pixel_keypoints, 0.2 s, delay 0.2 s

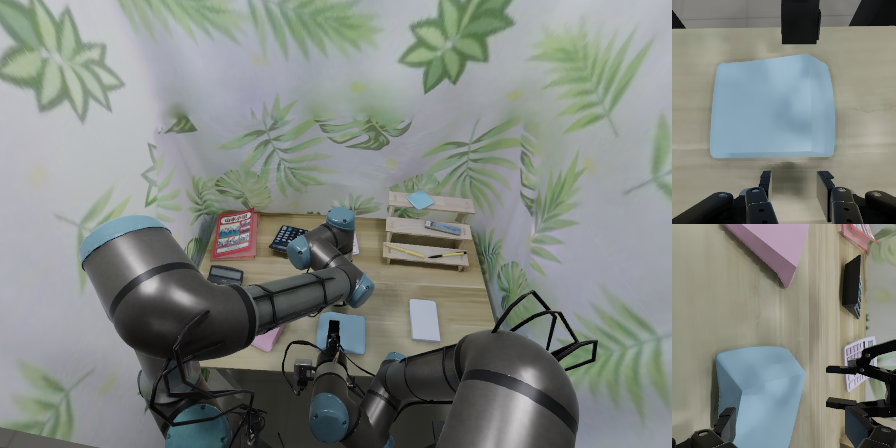R -6 319 907, 3 -18 98, 5 -98 -18, 88. L 3 233 998, -4 81 59, -100 -7 3, 41. Camera 986, 2 -63 -77

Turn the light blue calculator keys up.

R496706501496694501499641501 L502572502493614501509615501
